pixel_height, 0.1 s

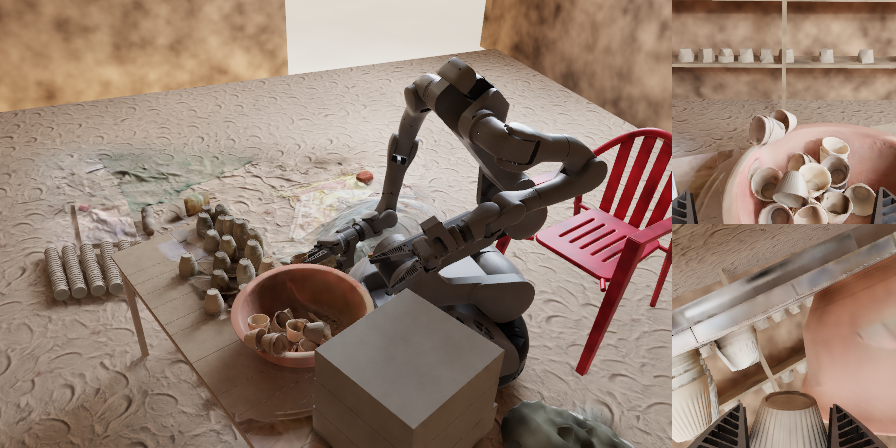R -118 1236 1573, -74 -1 -68, 61 -43 -66, 56. L 126 1051 1289, -89 34 -31, -34 -2 94, 119. Camera 1310, 0 56 83, 100 0 0

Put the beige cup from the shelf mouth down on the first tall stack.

R299255095469506478496 L382275259500500500499
